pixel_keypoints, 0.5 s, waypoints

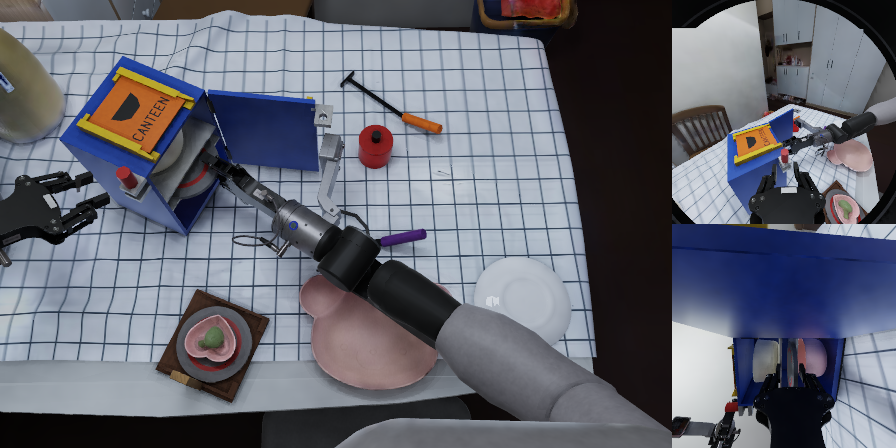R -187 -87 834, -81 -51 28, 7 39 92, 33. L -300 -40 666, 72 -40 57, 63 72 -29, 32. Camera 856, 0 -37 -93

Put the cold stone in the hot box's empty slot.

R461496489393422487403448492 L151512500267475499244427501
